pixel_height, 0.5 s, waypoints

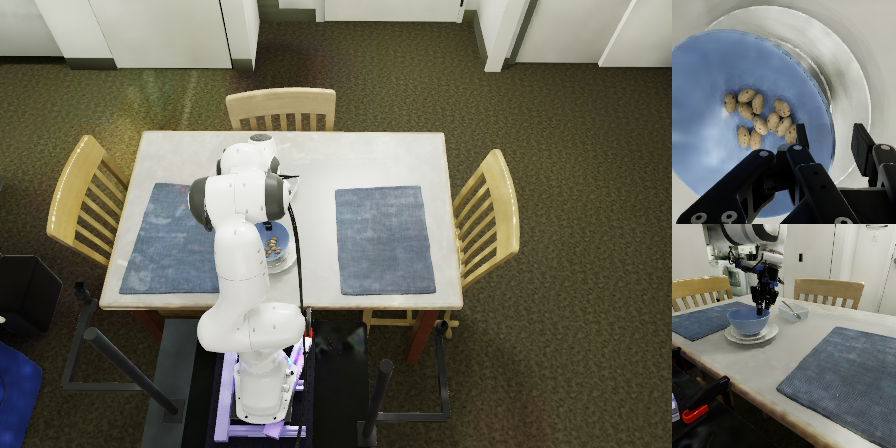R -217 1490 958, 0 96 -28, -2 28 96, 36. Camera 1563, 1 84 54, 100 -1 0

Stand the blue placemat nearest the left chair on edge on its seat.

R246200117520463518501
